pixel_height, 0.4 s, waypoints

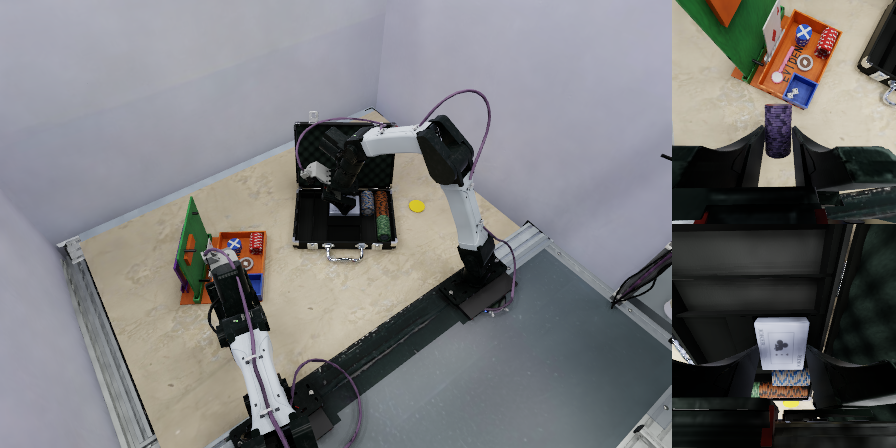R 32 939 825, -32 95 0, 1 0 100, 72. L -225 862 447, -36 64 68, 88 0 47, 39. Camera 980, 1 78 62, 100 -1 0

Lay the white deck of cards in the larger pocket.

R344204038499501499511 L252284120499510500486
